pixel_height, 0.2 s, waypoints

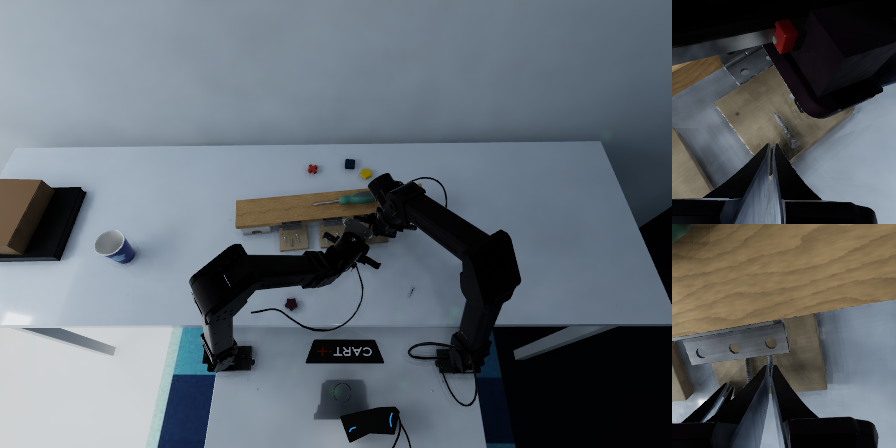R 105 901 473, -18 97 16, 98 19 -7, 3. L 62 912 453, 44 59 68, 83 2 -56, 3. Camera 933, -1 87 49, 100 1 0

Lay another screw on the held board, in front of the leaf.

R377233031500500500498 L362241021500500500499
